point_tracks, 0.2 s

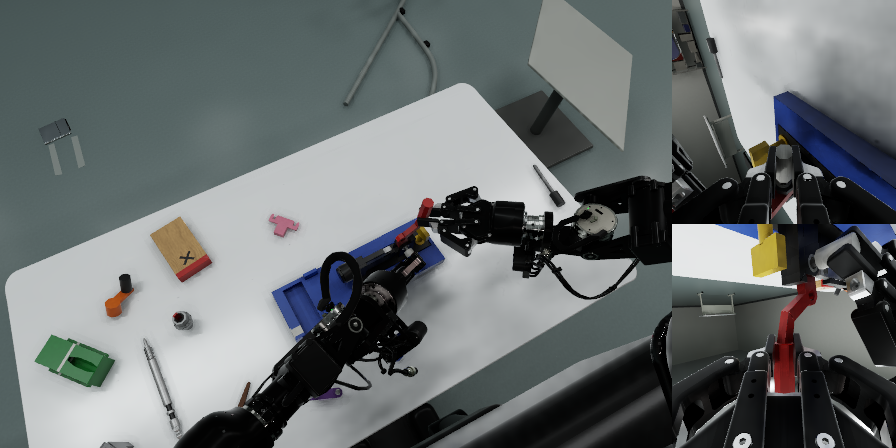R 161 -12 804, -93 -8 35, -26 83 -50, 19. L 146 71 845, 51 -34 79, -52 61 60, 16. Camera 847, 0 -45 -89
0: (496.1, 222.5, 0.762)
1: (427.2, 208.4, 0.814)
2: (423.7, 226.2, 0.795)
10: (386.4, 290.7, 0.750)
11: (407.3, 266.6, 0.856)
12: (419.2, 256.1, 0.834)

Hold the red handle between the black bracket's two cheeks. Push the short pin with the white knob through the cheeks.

0: (496.0, 224.2, 0.763)
1: (426.2, 215.1, 0.810)
2: (424.5, 224.3, 0.800)
10: (386.2, 291.4, 0.749)
11: (408.9, 264.3, 0.850)
12: (415.5, 258.3, 0.838)
